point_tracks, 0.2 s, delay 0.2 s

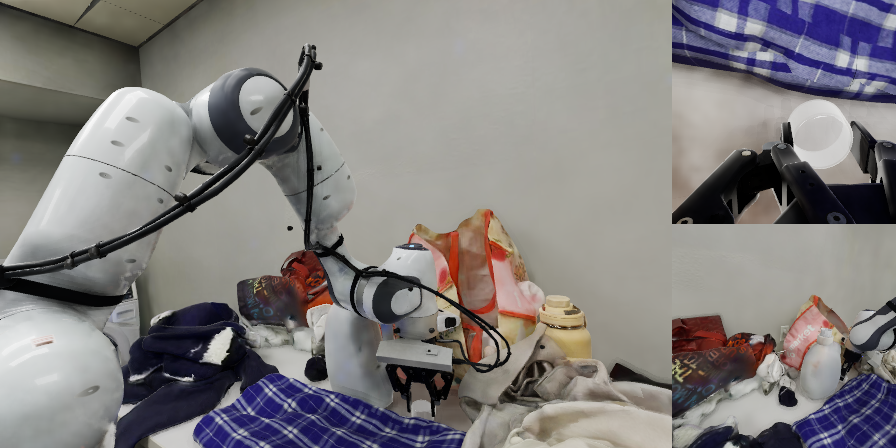R 180 387 727, 8 99 12, -91 3 41, 46. Camera 445, -6 -100 -3
0: (418.3, 354.1, 0.713)
1: (437.8, 411.1, 0.713)
2: (405.9, 405.3, 0.740)

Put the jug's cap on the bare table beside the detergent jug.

0: (419.0, 357.1, 0.715)
1: (429.3, 411.3, 0.725)
2: (416.9, 409.2, 0.735)
